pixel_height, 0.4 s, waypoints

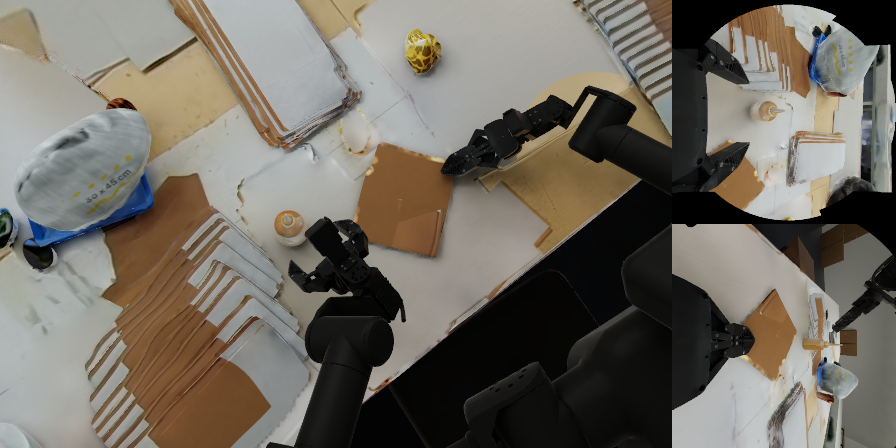R 234 1389 419, -80 48 -36, -42 -1 91, 0. L -43 1277 239, -43 76 48, 74 -1 67, 106. Camera 1412, 0 98 21, 100 0 0

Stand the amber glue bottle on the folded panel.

L310244140500501501502
